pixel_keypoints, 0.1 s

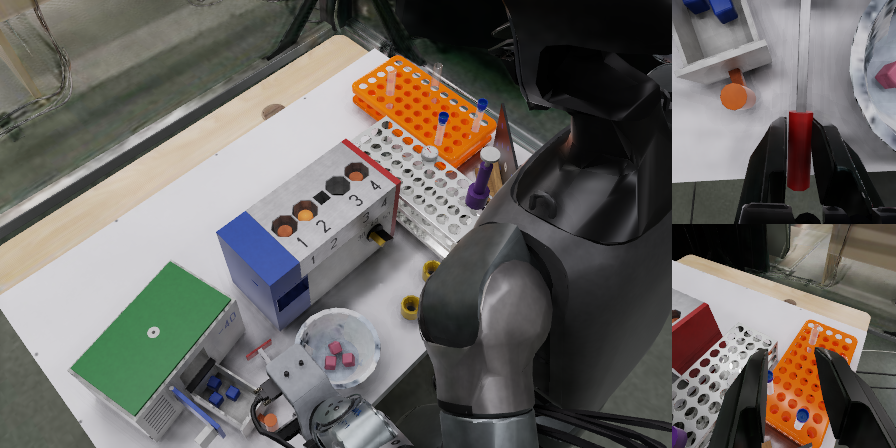R 224 -250 796, -88 -1 47, 30 -79 54, 30. L -36 237 728, -29 19 94, 79 -51 35, 15. Camera 773, 0 -55 -84

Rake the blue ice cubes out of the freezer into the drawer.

R756211500659248498664212501 L500801506479775502466789509
